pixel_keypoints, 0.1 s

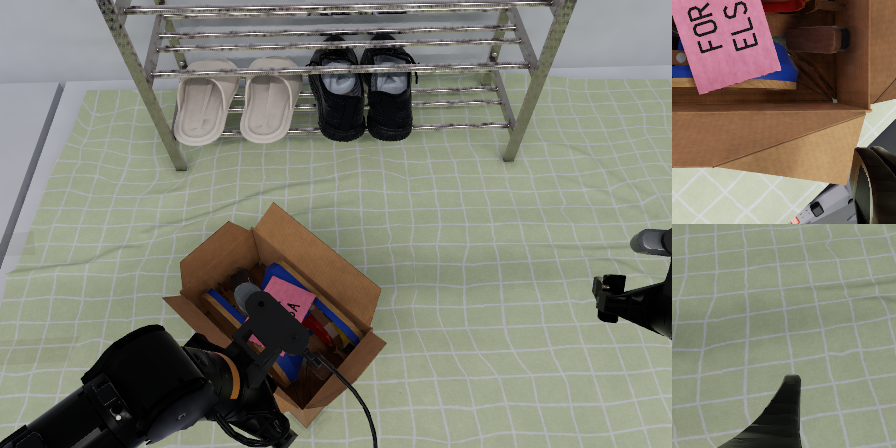R 366 78 624, 7 -14 99, 100 8 -6, 80. L -81 186 571, 21 33 92, 72 58 -38, 0. Camera 777, 0 -54 -84

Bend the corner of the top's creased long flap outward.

R856642501759590500838600501 L391742557432770542421752542
